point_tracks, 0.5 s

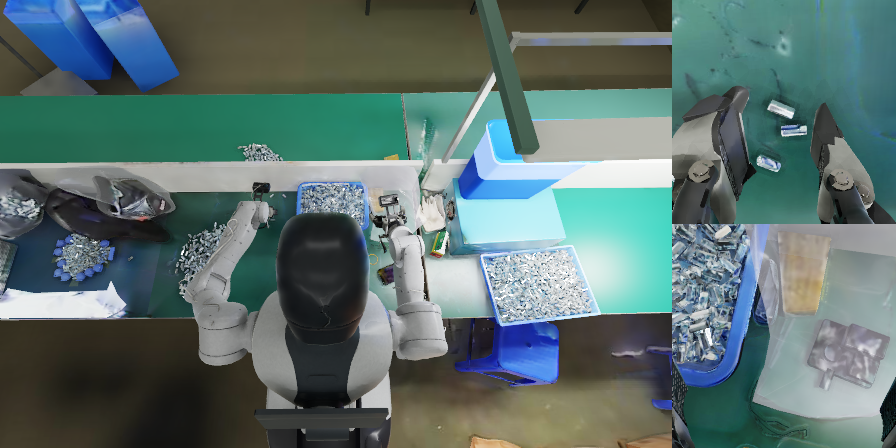R 193 -47 1237, -16 -52 84, 98 -16 9, 121. L -293 -55 1391, 3 -4 100, 100 4 -3, 34. Camera 1319, 0 -37 -93
0: (394.9, 228.1, 1.136)
1: (367.7, 214.7, 1.231)
2: (402.5, 209.1, 1.243)
10: (262.4, 211.8, 1.271)
11: (275.7, 211.9, 1.390)
12: (263.4, 211.4, 1.392)

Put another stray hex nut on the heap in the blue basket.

10: (263.3, 212.7, 1.281)
11: (276.3, 212.9, 1.400)
12: (263.9, 212.5, 1.401)
